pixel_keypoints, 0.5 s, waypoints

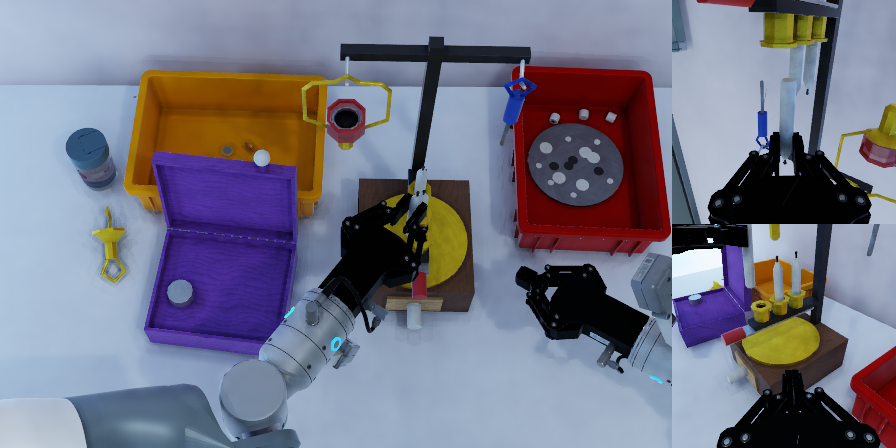R 207 58 1017, -80 -44 42, 59 -73 36, 0. L 79 -15 946, 59 -69 42, -81 -52 27, 11. Camera 1056, 0 -44 -90

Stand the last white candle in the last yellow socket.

R786657500681588500690568500 L517614514576479508591493511
